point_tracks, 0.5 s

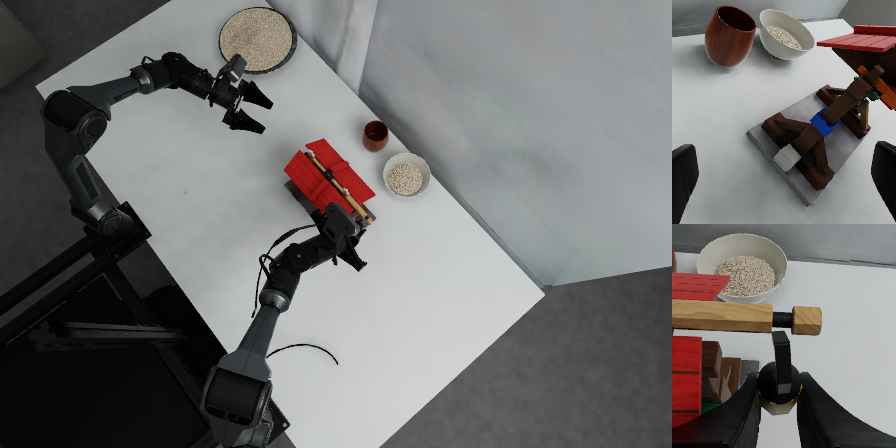R 48 12 986, 61 -30 73, 64 73 -24, 20. L -182 -269 1065, 85 41 34, -9 74 -66, 97. Camera 1132, 0 -26 -97
0: (323.9, 246.9, 0.898)
1: (351.4, 222.9, 0.991)
2: (362.9, 235.8, 0.982)
10: (216.4, 90.0, 1.024)
11: (257.2, 129.1, 1.026)
12: (267.0, 101.9, 1.103)

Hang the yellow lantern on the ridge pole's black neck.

0: (325.2, 246.7, 0.901)
1: (355.9, 226.2, 0.991)
2: (361.6, 232.7, 0.986)
10: (216.5, 89.9, 1.024)
11: (257.2, 129.1, 1.026)
12: (267.0, 101.8, 1.103)
